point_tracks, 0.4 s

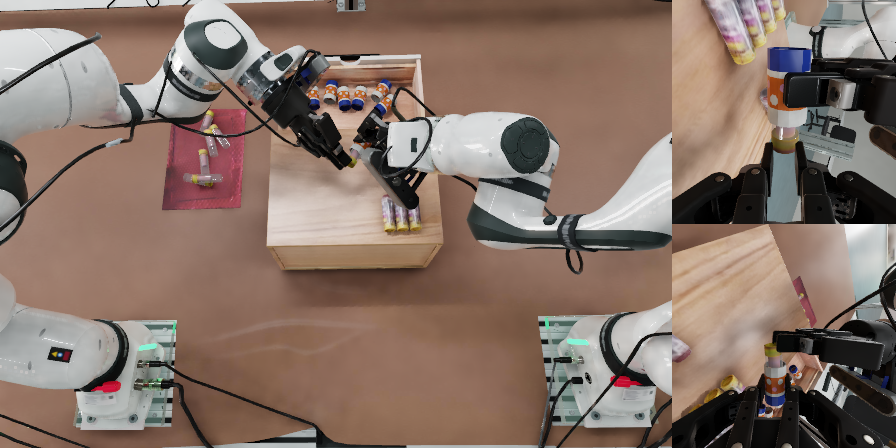R 55 -153 846, -52 -14 84, -61 -63 -48, 28. L 10 -118 833, 70 69 19, 35 -10 -93, 20. Camera 1046, -3 -32 -95
0: (406.1, 142.4, 0.745)
1: (372.1, 152.3, 0.858)
2: (357.5, 134.1, 0.835)
10: (295.8, 113.5, 0.811)
11: (345.6, 158.3, 0.815)
12: (337.8, 163.3, 0.852)

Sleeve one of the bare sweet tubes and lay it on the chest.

0: (408.4, 140.3, 0.747)
1: (370.5, 145.1, 0.853)
2: (364.5, 137.4, 0.844)
10: (299.3, 108.1, 0.821)
11: (345.7, 154.5, 0.832)
12: (342.2, 156.9, 0.851)
